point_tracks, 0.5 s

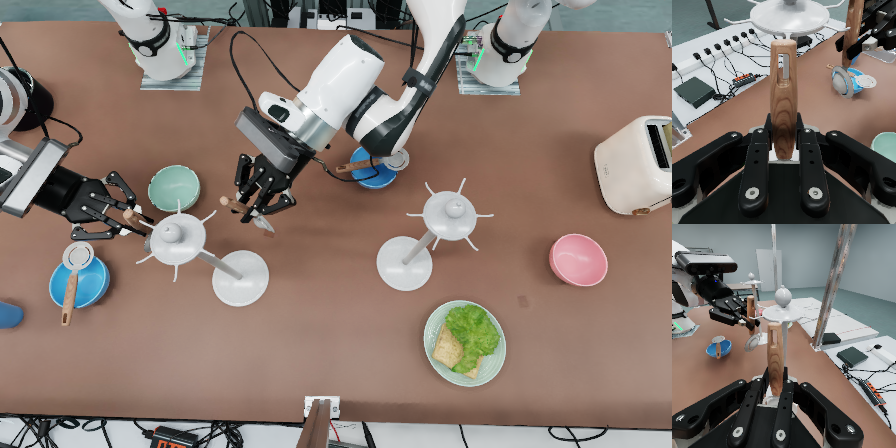R -350 3 635, 82 44 36, -35 89 -29, 24. L -171 -21 645, -63 73 28, -69 -69 24, 24. Camera 931, 0 -32 -95
0: (70.3, 194.5, 0.592)
1: (149.0, 215.1, 0.641)
2: (136.7, 236.6, 0.629)
10: (281.4, 161.9, 0.612)
11: (235.9, 204.4, 0.650)
12: (250.7, 220.7, 0.640)

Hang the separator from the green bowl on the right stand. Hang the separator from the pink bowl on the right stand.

0: (72.9, 196.5, 0.590)
1: (148.7, 221.9, 0.637)
2: (143.2, 231.9, 0.631)
10: (275.9, 165.3, 0.608)
11: (234.2, 212.0, 0.644)
12: (240.9, 219.5, 0.639)
